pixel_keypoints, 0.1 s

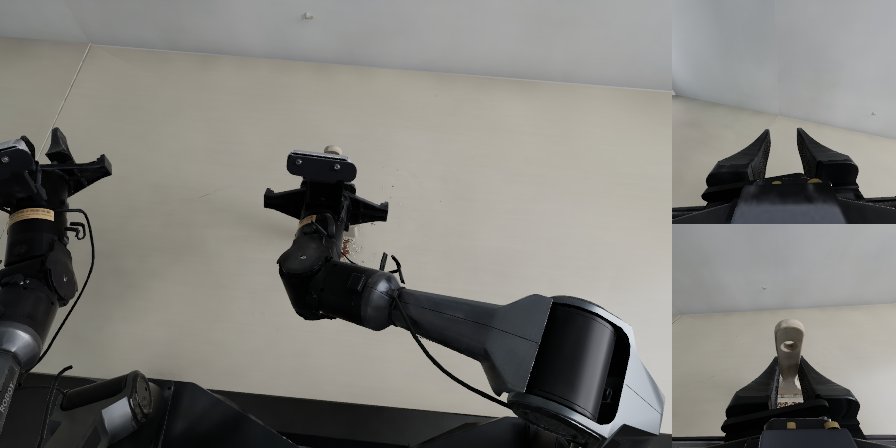R -7 -66 685, 9 -57 82, 99 12 -3, 23. L -385 -107 617, -30 -78 55, 95 -28 13, 35. Camera 790, 1 -43 -90

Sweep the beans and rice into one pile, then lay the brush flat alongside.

R499443559510385549522389548 L205484500233370500185387499
